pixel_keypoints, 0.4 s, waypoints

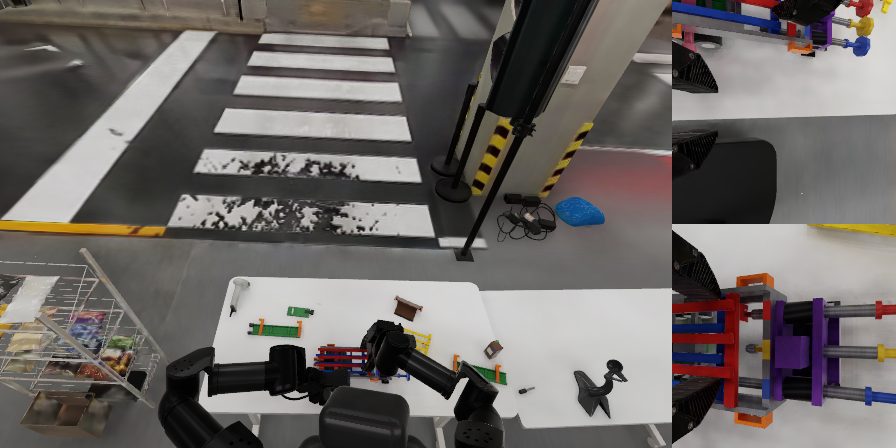R 108 515 1318, -28 66 70, -2 72 -69, 69. L 10 607 1182, 48 61 63, -2 73 -69, 34. Camera 1398, 3 -69 -72

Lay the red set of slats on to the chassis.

R539682505527691494528710516 L486746500503772503503751497
